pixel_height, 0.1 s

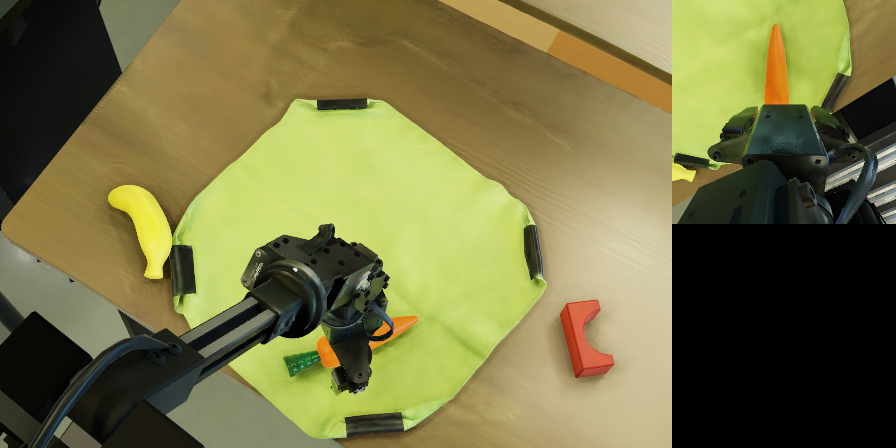R -2 795 236, -3 100 -5, 40 -4 -92, 55. Camera 846, 0 92 40, 100 0 0

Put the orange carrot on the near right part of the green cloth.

R338328089504500497501
